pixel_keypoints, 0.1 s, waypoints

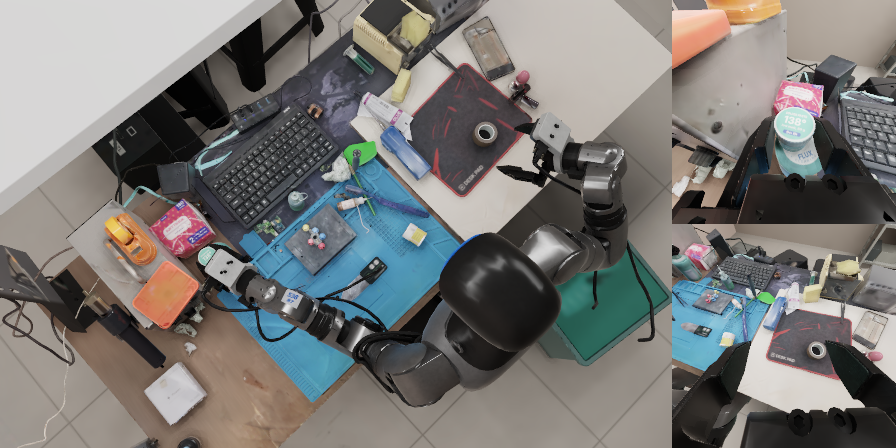R 322 -138 1053, -73 -21 65, 45 -86 24, 82. L -250 62 1111, -79 -42 45, 54 -82 18, 37. Camera 1201, 0 -21 -98

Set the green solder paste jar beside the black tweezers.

R739401500 L428611480385555476379567481
